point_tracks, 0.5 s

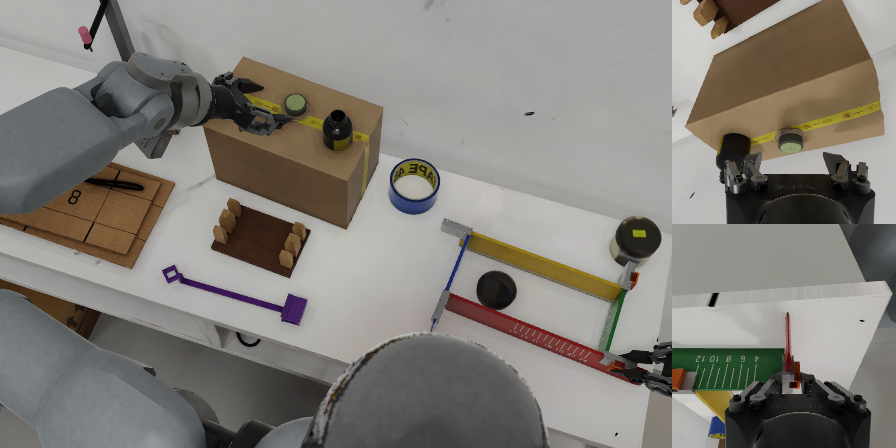R 446 222 1277, -65 6 76, -40 82 -40, 21. L -98 -189 1284, 55 -10 83, -64 -69 34, 75. Camera 1300, 0 -44 -90
0: (694.1, 371.1, 1.187)
1: (622.4, 353.6, 1.286)
2: (615.7, 377.0, 1.269)
10: (224.1, 102.6, 1.184)
11: (256.1, 85.7, 1.300)
12: (292.9, 123.8, 1.268)

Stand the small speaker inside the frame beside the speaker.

0: (694.3, 371.1, 1.187)
1: (620.9, 359.4, 1.282)
2: (617.7, 370.8, 1.273)
10: (238.1, 105.3, 1.211)
11: (268.3, 88.6, 1.327)
12: (304.6, 126.2, 1.294)
